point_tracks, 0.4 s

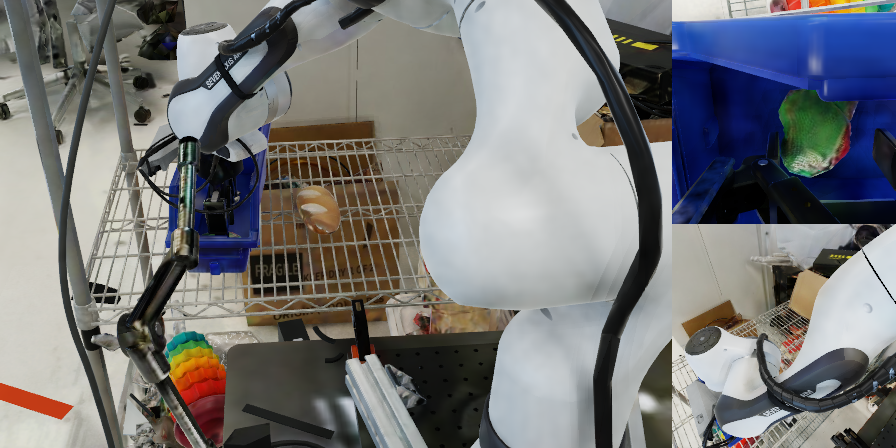R -183 13 1261, 0 84 54, 0 -54 84, 64. Camera 713, 0 -85 -53
0: (219.0, 167.4, 1.196)
1: (221.7, 246.1, 1.225)
2: (228.2, 218.1, 1.296)

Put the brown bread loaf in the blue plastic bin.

0: (216.4, 107.8, 1.169)
1: (222.0, 189.3, 1.201)
2: (223.1, 163.3, 1.270)
